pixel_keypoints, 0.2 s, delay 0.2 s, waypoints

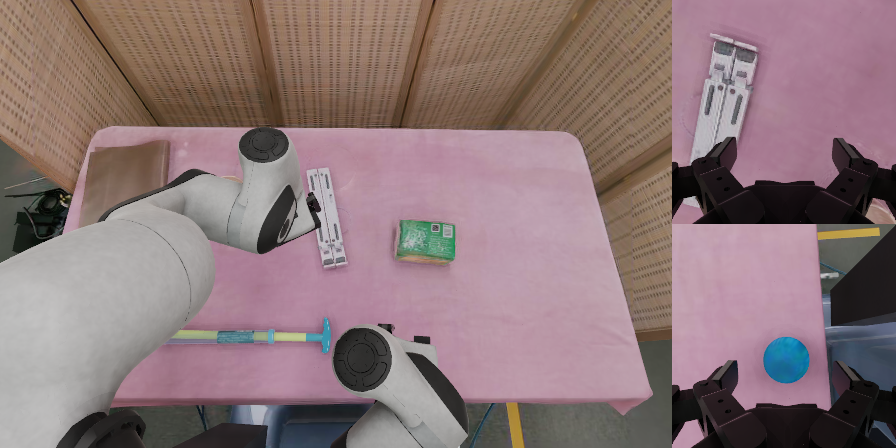R 102 276 704, 22 38 90, -8 93 -37, 83. L -103 7 812, -1 37 93, -89 41 -17, 85. Camera 877, 2 -37 -93

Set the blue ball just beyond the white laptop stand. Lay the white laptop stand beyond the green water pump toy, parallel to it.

R545708499553667501551757498 L472444522455491521494470517
